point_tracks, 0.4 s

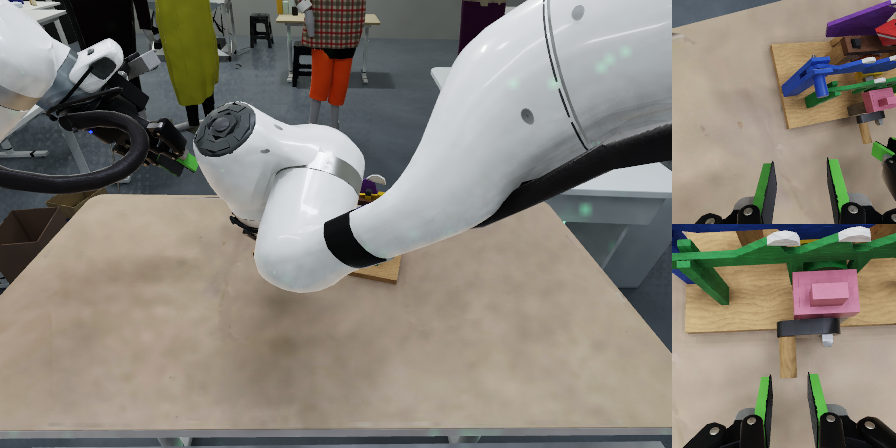R -77 47 680, 11 39 91, 97 17 -19, 30. L -267 -102 655, 52 43 74, 84 -10 -54, 41. Camera 557, 2 -79 -61
0: (277.2, 224.0, 0.571)
1: (280.8, 247.5, 0.685)
2: (306.7, 252.5, 0.676)
10: (117.7, 122.4, 0.566)
11: (194.1, 162.3, 0.639)
12: (172.6, 168.7, 0.671)

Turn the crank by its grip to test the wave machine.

0: (279.1, 228.3, 0.586)
1: (282.4, 250.6, 0.700)
2: (308.0, 255.6, 0.690)
10: (117.6, 122.4, 0.566)
11: (193.9, 162.3, 0.639)
12: (172.6, 168.7, 0.671)
